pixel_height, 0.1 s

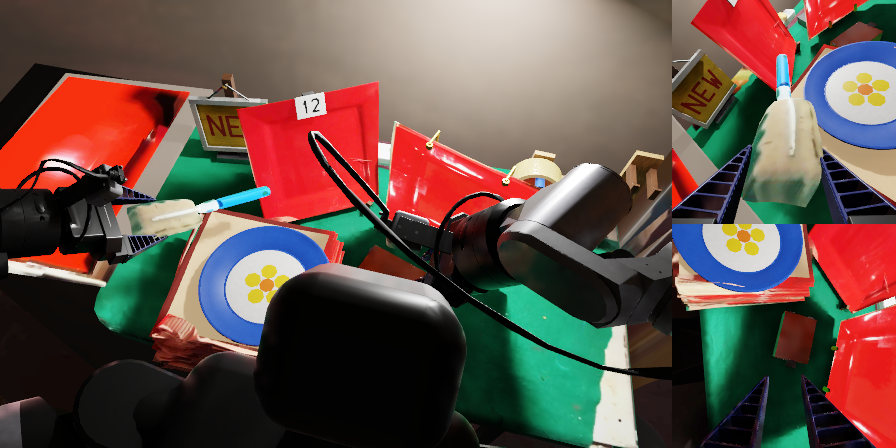R 124 638 356, -36 87 35, 32 -24 92, 34. L -280 649 453, 67 58 47, 40 26 -88, 64. Camera 843, 0 83 56, 100 0 0

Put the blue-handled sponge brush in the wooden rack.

R423269205500500500499 L177220200500512504460
